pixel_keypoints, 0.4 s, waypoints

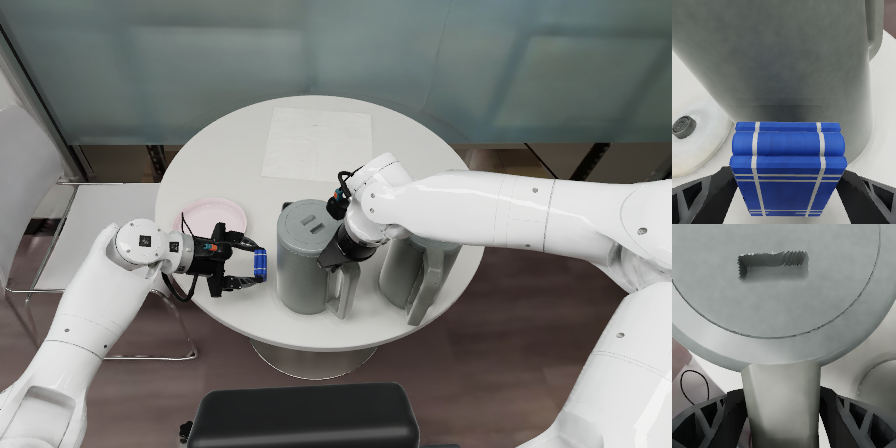R 12 69 784, -27 40 88, 78 -44 44, 34. L -163 88 902, 72 19 66, 3 95 -31, 51. Camera 870, 7 -62 -78

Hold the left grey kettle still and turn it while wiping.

R508536472490564496500560473 L373550500424572507425550493
